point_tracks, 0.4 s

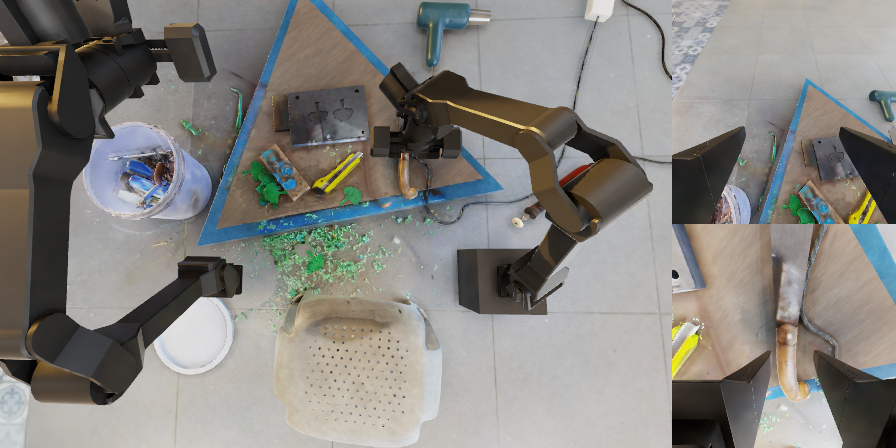R 171 -162 701, 7 13 99, 100 4 -7, 38. L -249 -263 428, 5 -71 70, 100 1 -5, 86. Camera 796, -5 -10 -99
0: (419.8, 132.8, 0.583)
1: (396.5, 154.8, 0.703)
2: (421.5, 155.3, 0.699)
10: (114.8, 69.7, 0.343)
11: (198.1, 39.5, 0.425)
12: (126.6, 41.2, 0.430)

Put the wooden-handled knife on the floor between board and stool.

0: (417.7, 134.1, 0.590)
1: (395.2, 156.0, 0.710)
2: (419.9, 156.2, 0.706)
10: (114.7, 69.7, 0.343)
11: (198.1, 39.5, 0.425)
12: (126.6, 41.2, 0.430)
